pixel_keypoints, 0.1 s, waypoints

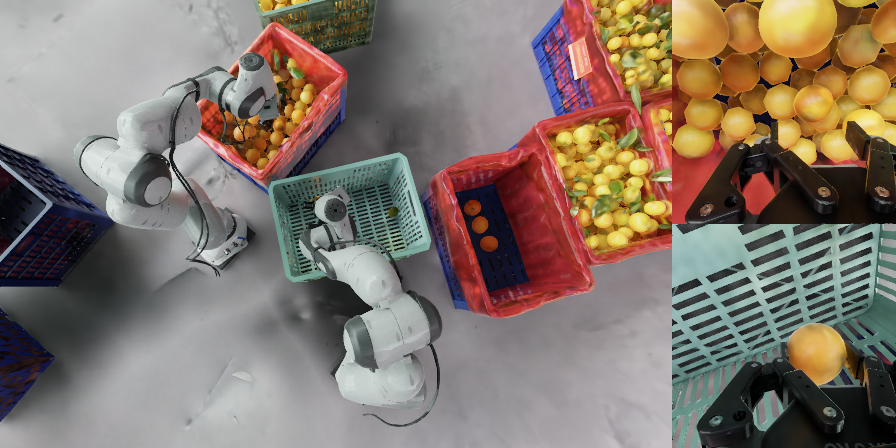R -69 -73 1286, -20 -10 98, -98 -8 -21, 58. L -223 -387 1242, 3 18 98, 54 -83 14, 70. Camera 1350, 0 -18 -98

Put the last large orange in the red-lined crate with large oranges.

R497470457495472458485469464 L433318468447328472432360470
